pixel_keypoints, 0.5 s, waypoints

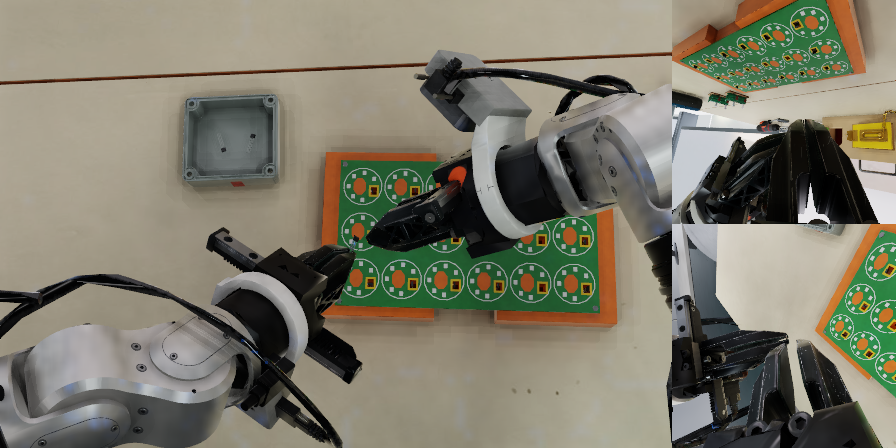R 33 5 584, -75 27 61, 51 -36 78, 8. L 4 24 592, 51 -35 79, -81 -50 30, 2. Camera 690, -8 -26 -96

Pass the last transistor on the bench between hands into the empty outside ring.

R707421486533511483555484489 L402671496496539495517558497
